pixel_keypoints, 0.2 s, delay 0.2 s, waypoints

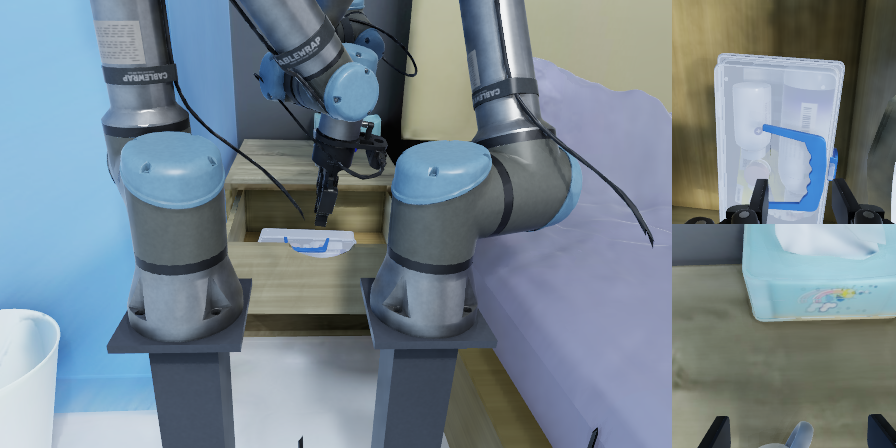R 1 -307 1298, -7 62 78, 100 2 8, 88. L -31 -18 940, -19 84 51, 6 53 -85, 46. Camera 376, 4 -92 -40

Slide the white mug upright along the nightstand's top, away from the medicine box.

R480282435458340440499343440 L496406499485498503484475497
